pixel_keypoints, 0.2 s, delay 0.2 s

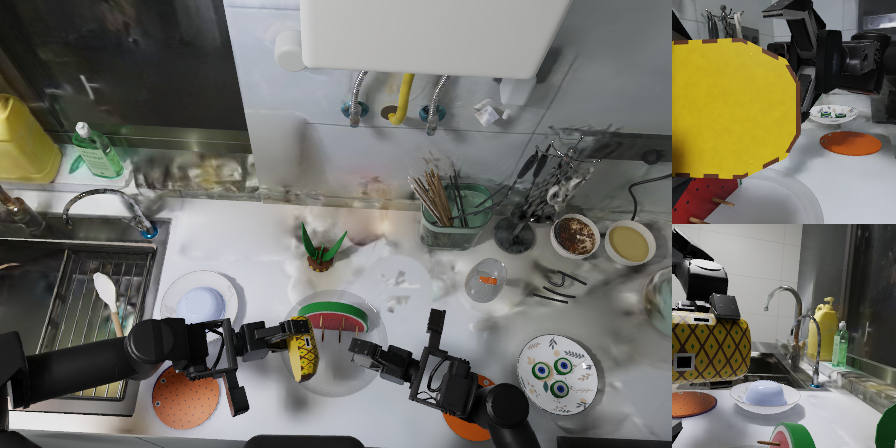R 21 237 1072, -94 -28 20, 7 39 92, 103. L -66 216 1105, 94 -9 34, -26 47 84, 82. Camera 1252, 2 -45 -89

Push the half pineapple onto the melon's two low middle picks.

R563722507505676499503701501 L412675507471663481474649511
